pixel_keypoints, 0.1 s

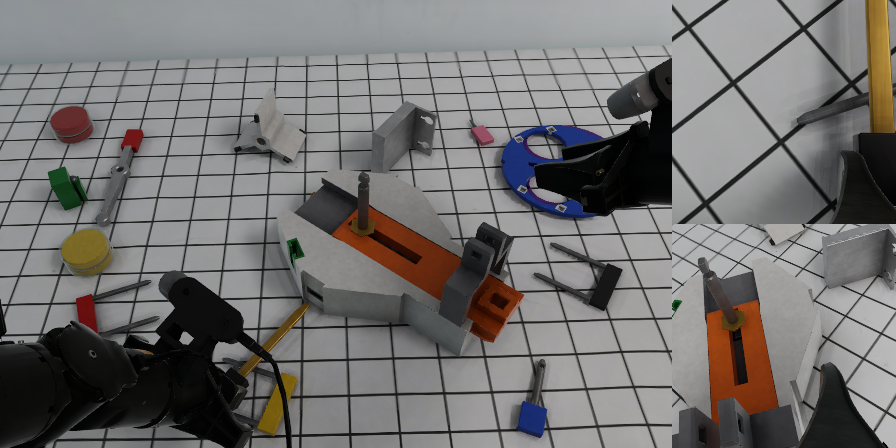R 206 -52 556, -63 -8 77, 73 -39 55, 41. L -108 160 588, 34 24 91, 78 47 -42, 24. Camera 581, -2 -63 -77

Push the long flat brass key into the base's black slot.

R858418500703433500737400500 L315743501398749510384732493
